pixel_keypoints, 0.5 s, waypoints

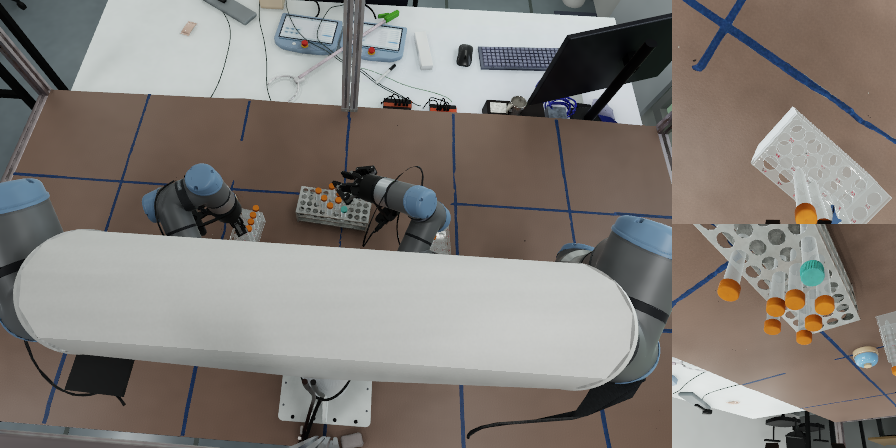R 14 -129 1293, -65 -26 72, -63 70 -32, 36. L -285 6 1333, 9 36 93, -49 -80 36, 29. Camera 1394, 0 -42 -91

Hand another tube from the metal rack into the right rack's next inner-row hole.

R534446500510427499500443501 L451438564456453560454478556
